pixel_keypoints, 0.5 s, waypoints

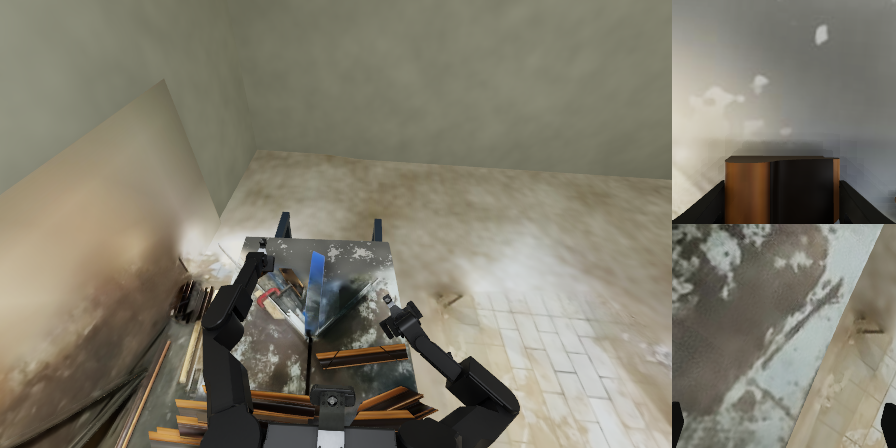R 233 353 1074, 1 15 99, 83 -56 8, 99. L -323 195 1301, -1 32 95, 100 2 0, 55. Camera 1085, 2 -70 -71

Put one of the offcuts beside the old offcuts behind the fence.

R568648500548652500573625500 L424556500440563500420563500
